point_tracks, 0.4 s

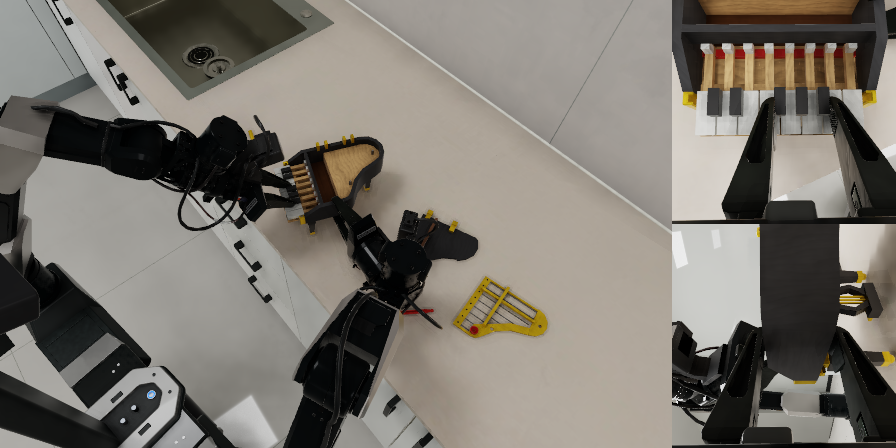R 3 -25 795, -53 -73 43, 1 51 86, 40. L -85 -53 802, 74 14 66, 28 82 -50, 36. Camera 750, -1 -52 -85
0: (377.2, 262.4, 0.743)
1: (337.4, 200.0, 0.769)
2: (337.6, 218.5, 0.821)
10: (225.5, 179.5, 0.723)
11: (290.9, 206.5, 0.788)
12: (283.5, 181.5, 0.815)

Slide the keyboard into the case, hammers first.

0: (377.4, 262.5, 0.744)
1: (337.5, 207.1, 0.789)
2: (337.5, 213.5, 0.806)
10: (227.0, 179.0, 0.723)
11: (289.8, 197.9, 0.797)
12: (287.1, 188.9, 0.807)
